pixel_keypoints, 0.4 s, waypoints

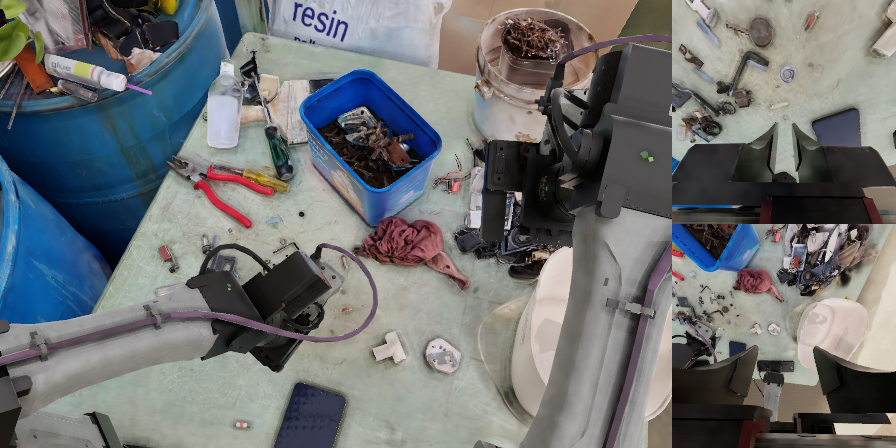R 219 9 589, 5 4 100, 99 8 -6, 87. L -85 185 787, 21 25 95, 75 58 -32, 22. Camera 815, 0 -49 -87

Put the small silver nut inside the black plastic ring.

R737508500 L414681503454698502433669503
